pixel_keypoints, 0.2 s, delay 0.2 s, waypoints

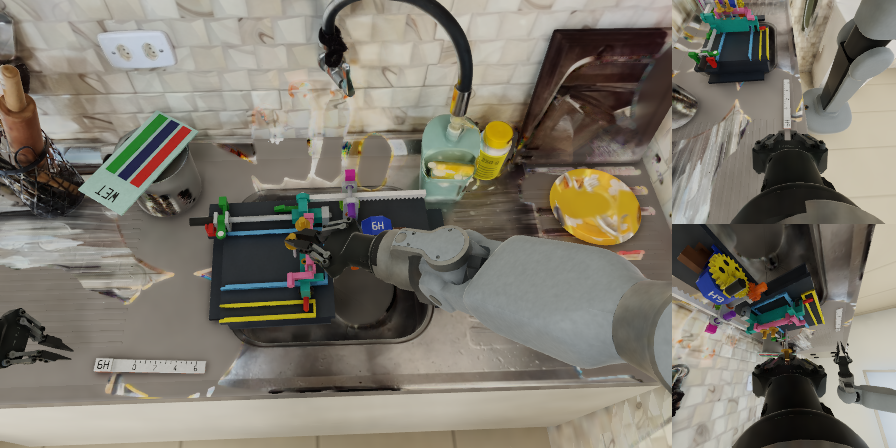R -70 24 834, -77 -10 63, -45 79 -42, 10. L -454 219 880, 48 42 77, -1 88 -48, 13. Camera 952, 0 -48 -88

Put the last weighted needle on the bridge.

R518542511462521508456536513 L164667500231711499236677502
